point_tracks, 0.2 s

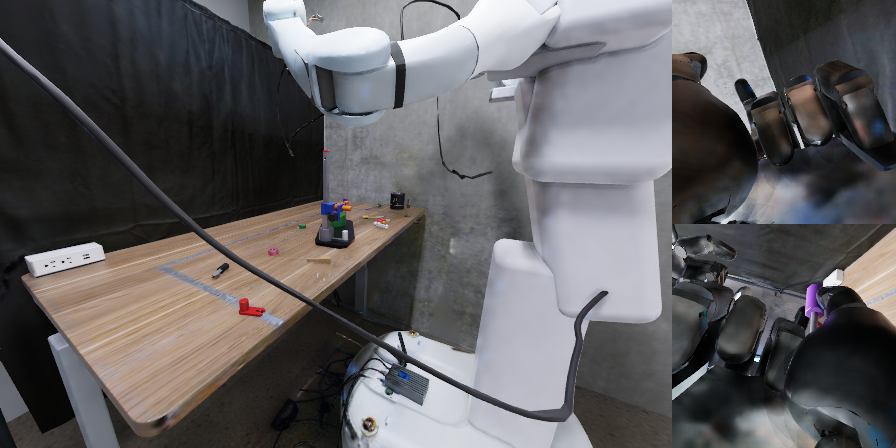R 2 -401 862, -92 30 24, 26 1 97, 13, tips -19 -150 241, -19 -173 242, -5 -143 145, 21 -138 143, 37 -147 131. L -71 -463 815, 18 53 83, -45 -70 55, 31, tips -43 146 231, -43 187 229, -20 155 132, 0 156 130, 15 166 116. Camera 294, 0 -97 -26
0: (368.9, 96.4, 0.834)
1: (335.5, 108.8, 0.846)
2: (337.8, 113.1, 0.878)
3: (-0.019, -0.150, 0.241)
4: (-0.019, -0.173, 0.242)
5: (-0.005, -0.143, 0.145)
6: (0.021, -0.138, 0.143)
7: (0.037, -0.147, 0.131)
10: (304.4, 44.9, 0.716)
11: (311.8, 82.9, 0.829)
12: (317.8, 88.8, 0.801)
13: (-0.043, 0.146, 0.231)
14: (-0.043, 0.187, 0.229)
15: (-0.020, 0.155, 0.132)
16: (0.000, 0.156, 0.130)
17: (0.015, 0.166, 0.116)

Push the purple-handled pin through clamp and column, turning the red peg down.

0: (374.3, 98.2, 0.827)
1: (340.1, 108.1, 0.850)
2: (341.5, 110.1, 0.870)
5: (-0.005, -0.142, 0.145)
10: (306.2, 48.5, 0.727)
11: (314.1, 88.7, 0.833)
12: (320.7, 92.3, 0.797)
